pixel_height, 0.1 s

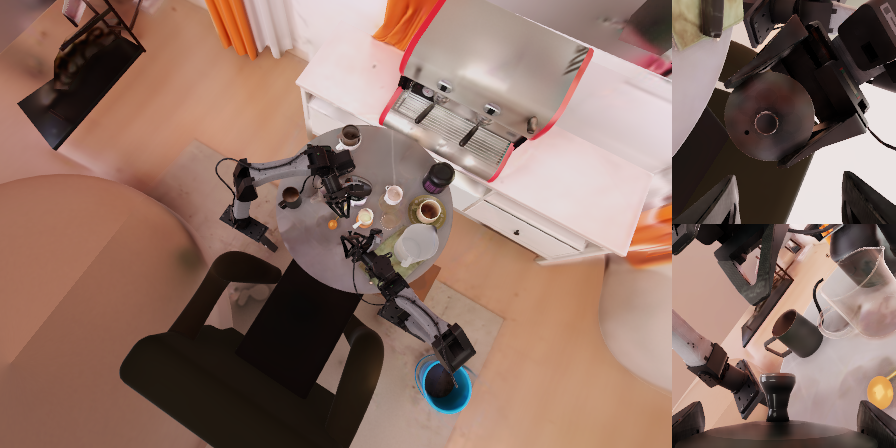R 53 1050 222, -61 21 76, 64 70 32, 74. L 29 999 294, 37 43 -83, 34 -89 -31, 50. Camera 1263, 0 97 25, 100 0 0

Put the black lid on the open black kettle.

R351238223504498502495 L345215261500500502499
